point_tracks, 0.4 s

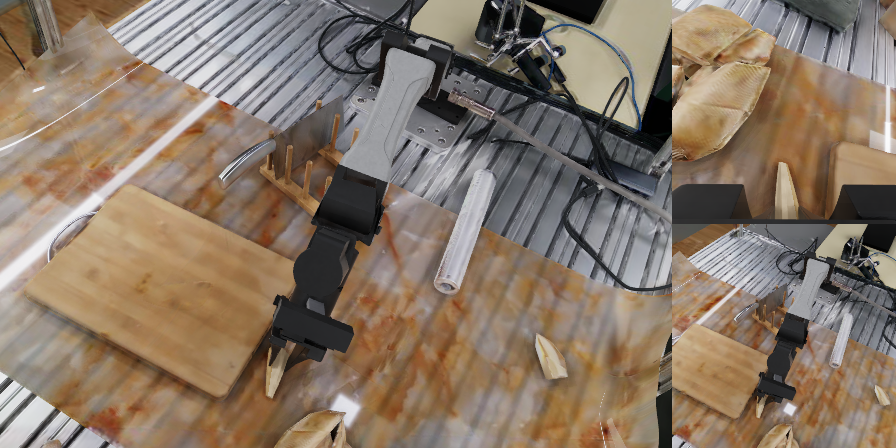R -77 190 823, -40 90 15, -91 -39 -12, 18. Camera 800, 13 -59 -80
0: (315.4, 284.3, 0.804)
1: (293.6, 365.4, 0.825)
2: (268.3, 355.6, 0.820)

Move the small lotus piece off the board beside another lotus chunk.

0: (315.2, 284.4, 0.804)
1: (302.6, 369.2, 0.827)
2: (258.7, 352.0, 0.819)
